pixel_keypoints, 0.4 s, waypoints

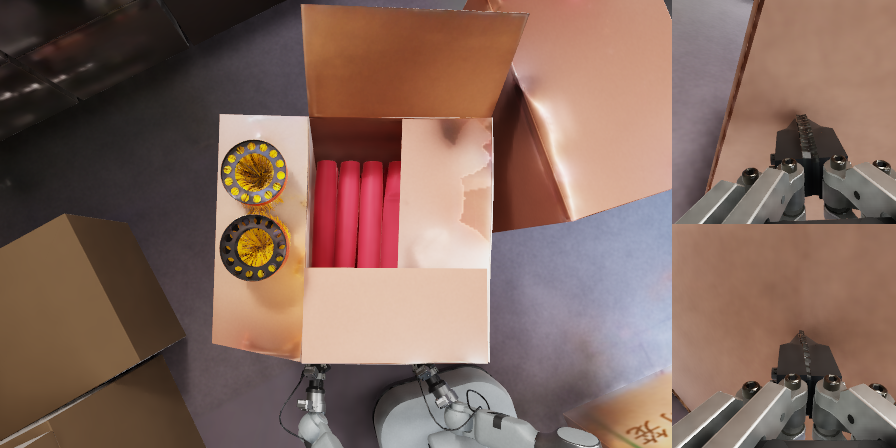R 268 427 1375, -46 -77 44, 75 -60 -27, 0. L -58 419 1374, 7 -89 44, 91 -12 -39, 0. Camera 1794, 0 -8 -100

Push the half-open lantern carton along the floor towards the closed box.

R589711494569667492573664492 L478714490484663487479663487
